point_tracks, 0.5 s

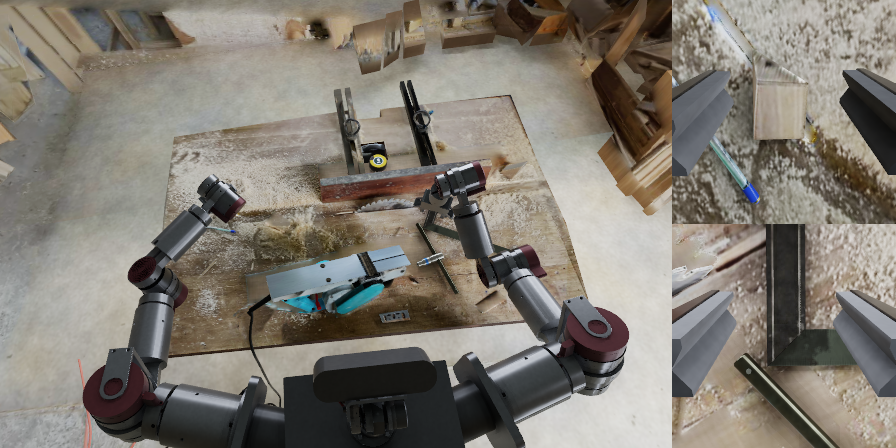R 320 -39 1333, 16 15 97, 92 32 -21, 55. L -391 -70 1352, -20 8 98, 72 -66 20, 61. Camera 1210, -2 -49 -87
0: (435.4, 204.9, 1.216)
1: (421.6, 208.5, 1.341)
2: (443.8, 215.7, 1.325)
10: (216.4, 198.3, 1.235)
11: (229.0, 195.4, 1.361)
12: (210.1, 211.2, 1.344)

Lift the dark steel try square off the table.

0: (434.6, 206.8, 1.234)
1: (421.6, 210.0, 1.358)
2: (442.2, 216.9, 1.344)
10: (216.4, 198.3, 1.235)
11: (229.1, 195.4, 1.361)
12: (210.0, 211.3, 1.344)
